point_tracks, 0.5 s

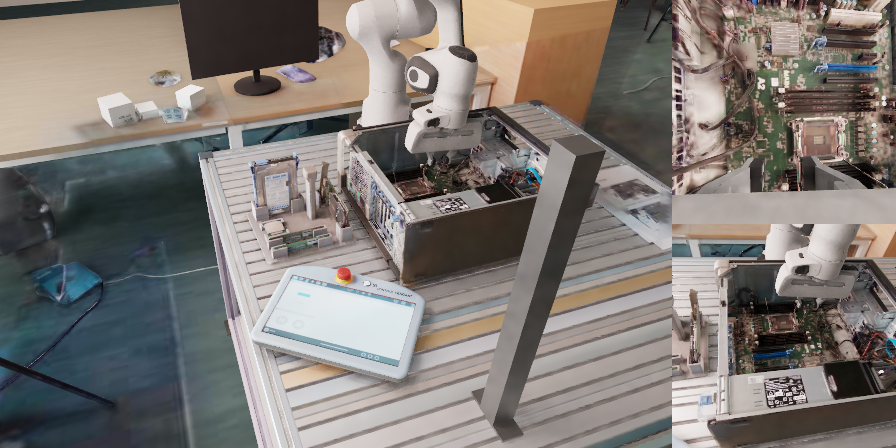R 270 -167 1401, -8 81 58, -95 12 -30, 29. Camera 812, 0 -80 -60
0: (448.7, 117.6, 1.331)
1: (447.8, 159.4, 1.408)
2: (430.9, 161.0, 1.394)

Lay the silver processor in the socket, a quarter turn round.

0: (443.8, 98.9, 1.293)
1: (444.1, 142.5, 1.370)
2: (426.7, 144.4, 1.357)
